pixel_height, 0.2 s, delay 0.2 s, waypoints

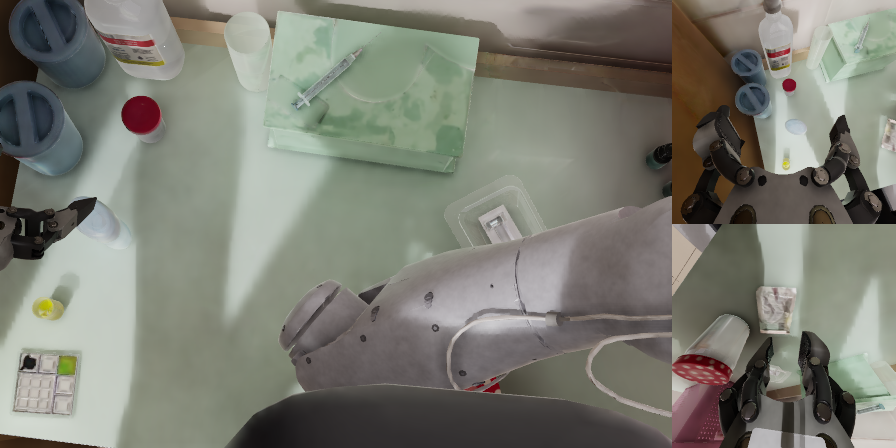R 12 941 35, 1 100 1, -78 0 63, 36. L -301 805 207, 29 58 76, 93 3 -38, 121. Camera 1040, 0 98 19, 100 0 0

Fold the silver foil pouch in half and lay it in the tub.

R336355068499506501494
